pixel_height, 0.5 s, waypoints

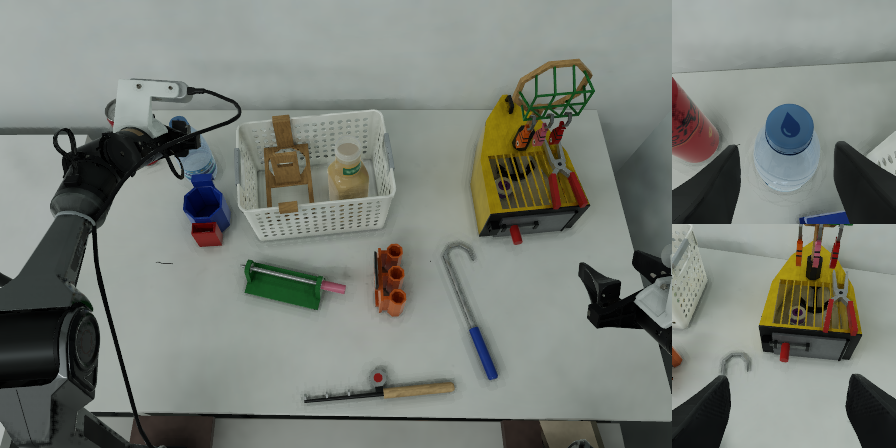R 322 588 225, -16 57 80, 98 0 19, 63. L -290 676 506, 6 69 72, 100 0 -8, 50. Camera 854, -2 90 44, 100 3 0

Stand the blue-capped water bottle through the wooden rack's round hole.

R614270266500500500501 L178125161501501500501
